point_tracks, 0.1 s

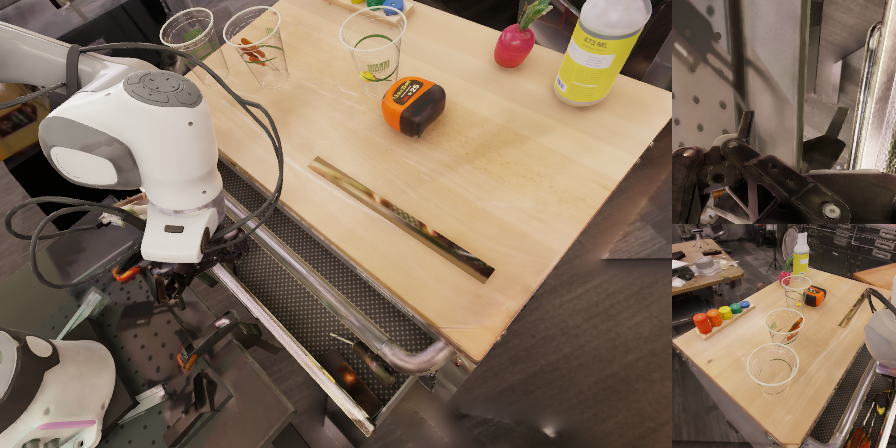R -206 109 615, -11 71 69, 71 -43 56, 87. Camera 451, -20 -46 -86
0: (197.3, 240.9, 0.532)
1: (176.0, 310.5, 0.585)
2: (235.9, 275.2, 0.645)

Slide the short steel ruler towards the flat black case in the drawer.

0: (198.7, 240.7, 0.533)
1: (177.5, 310.3, 0.586)
2: (237.4, 275.1, 0.646)
